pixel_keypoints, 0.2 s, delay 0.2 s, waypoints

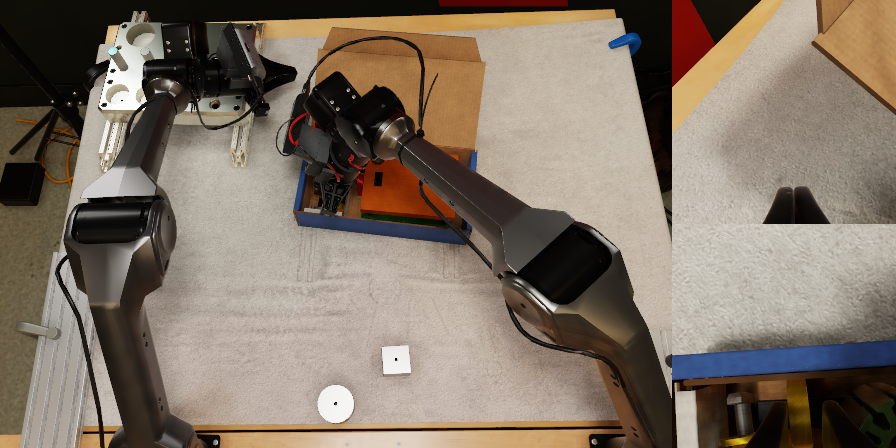R -19 -60 899, -31 29 90, 19 -91 36, 15. L -77 -242 938, 86 -17 48, 38 85 -38, 0. Camera 853, -7 -37 -93

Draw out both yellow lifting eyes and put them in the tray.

R516385502488444504492419502 L381283500454285500450271500
